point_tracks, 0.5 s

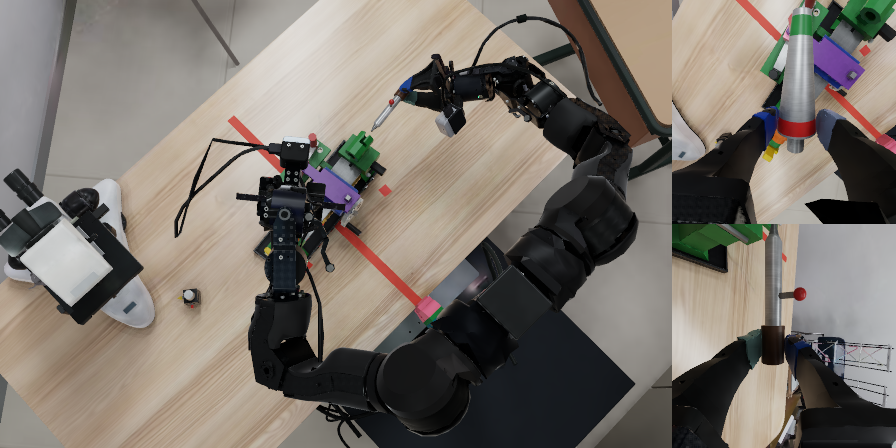R 128 -242 1341, -89 4 45, -40 -51 -76, 20. L -70 -48 1192, 0 -16 99, 99 11 2, 33. Camera 1402, 0 -23 -97
0: (468.5, 84.7, 1.287)
1: (408.6, 99.7, 1.356)
2: (401.5, 85.9, 1.326)
10: (288.9, 204.3, 1.073)
11: (309.7, 196.6, 1.192)
12: (277.3, 192.9, 1.191)

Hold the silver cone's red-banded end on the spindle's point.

0: (468.5, 84.8, 1.287)
1: (407.5, 97.7, 1.351)
2: (402.6, 88.0, 1.330)
10: (311.3, 193.5, 1.115)
11: (327.7, 192.7, 1.234)
12: (306.1, 181.1, 1.233)
